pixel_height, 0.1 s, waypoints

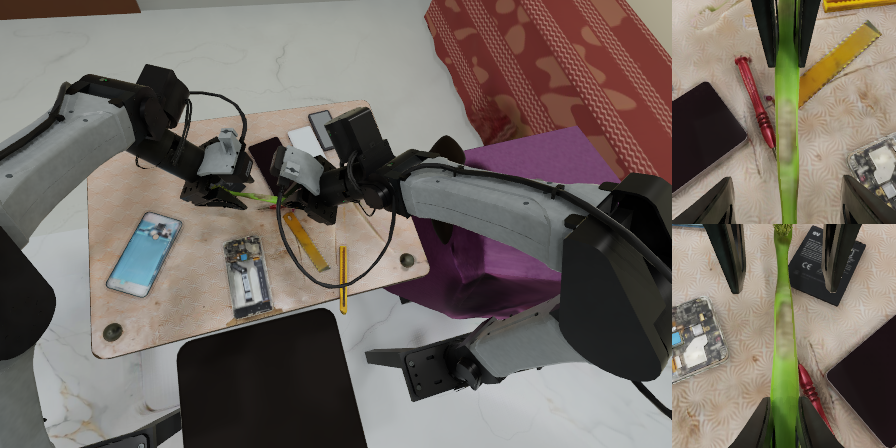R -18 527 254, -71 69 9, 12 0 99, 13. L -102 531 267, 71 70 -9, -13 1 -99, 52. Camera 614, 12 92 37, 99 -12 0

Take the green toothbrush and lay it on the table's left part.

R289200086499500500487 L243191083500500500496
